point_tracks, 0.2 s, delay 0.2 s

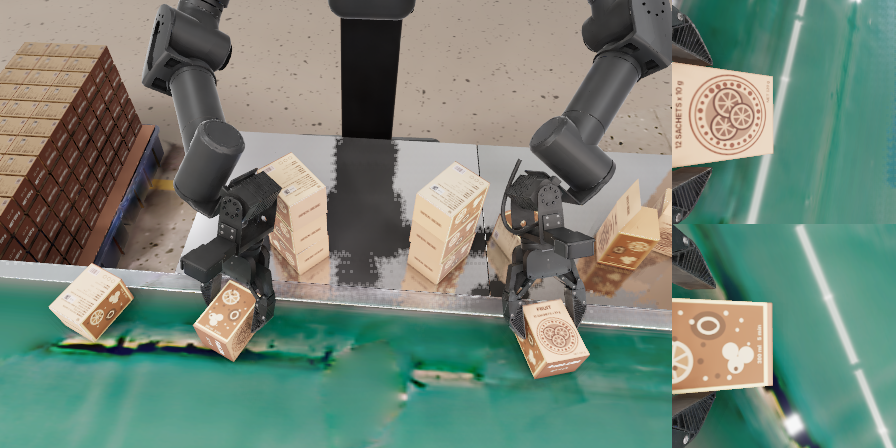R -184 165 905, -19 84 50, -86 -39 32, 89. L 360 189 877, 14 98 14, -98 16 -10, 89. Camera 859, -2 -60 -80
0: (238.0, 263.0, 0.844)
1: (256.7, 331.9, 0.887)
2: (207.1, 304.2, 0.922)
10: (540.9, 266.6, 0.860)
11: (516.8, 340.4, 0.872)
12: (576.8, 329.0, 0.883)

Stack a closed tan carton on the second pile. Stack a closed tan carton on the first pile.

0: (238.1, 266.7, 0.848)
1: (252.1, 332.5, 0.894)
2: (211.6, 309.9, 0.922)
10: (541.8, 271.5, 0.861)
11: (523.3, 344.0, 0.874)
12: (572.2, 334.6, 0.883)
